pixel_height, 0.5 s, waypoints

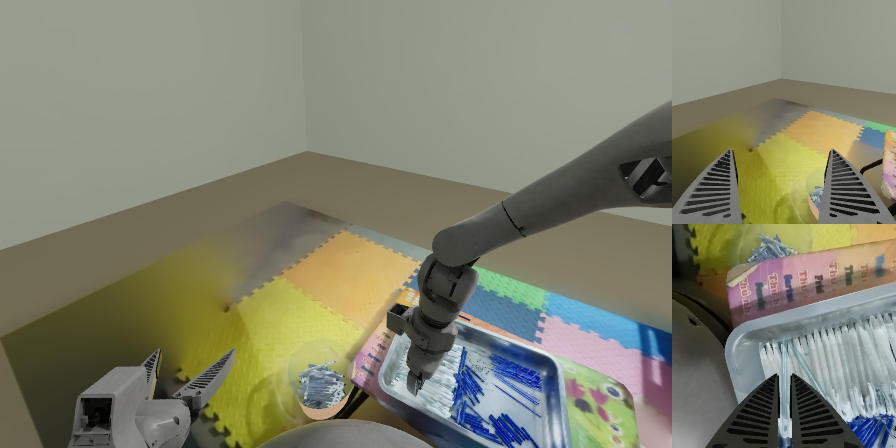R 192 649 362, 0 100 0, 70 0 71, 14. L -247 445 300, -3 35 93, 100 1 3, 119. Base. Camera 677, 0 50 87, 100 -1 0

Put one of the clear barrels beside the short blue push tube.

R416387027499500500486 L195356231 B500500500
